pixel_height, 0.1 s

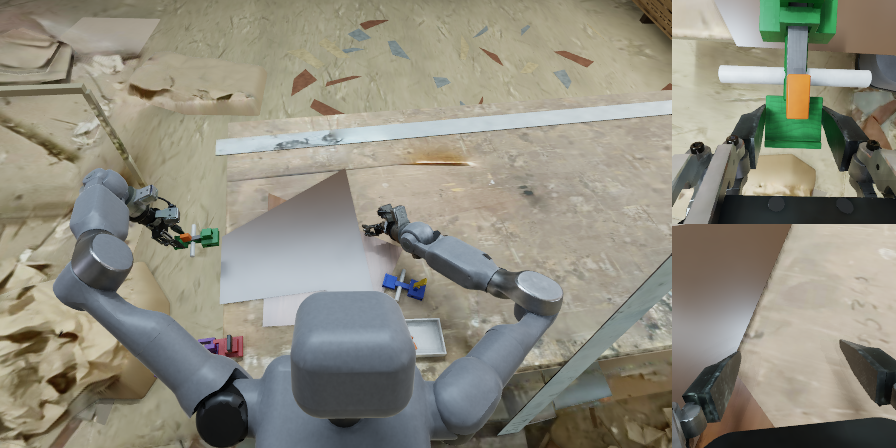R 165 1117 796, -35 66 67, 88 -3 48, 86. L -467 1009 632, 36 93 6, 17 0 -98, 46. Camera 1141, 2 82 57, 100 -2 0

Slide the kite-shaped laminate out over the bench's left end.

R374225019499500500501 L183241132500500500454
